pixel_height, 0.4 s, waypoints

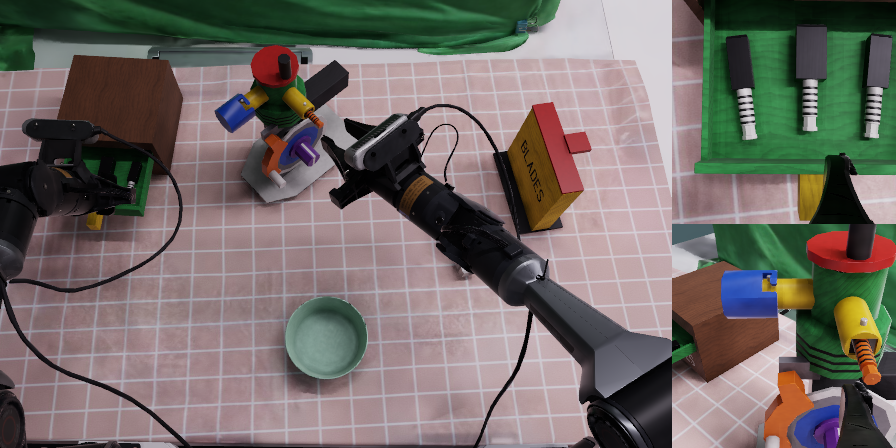R 14 687 395, -65 28 71, 74 0 67, 35. L -323 776 358, 2 90 43, 100 0 -6, 33. Camera 912, 1 93 37, 100 -1 0

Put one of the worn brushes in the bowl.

R341137226500500499499 L106187136498500500501
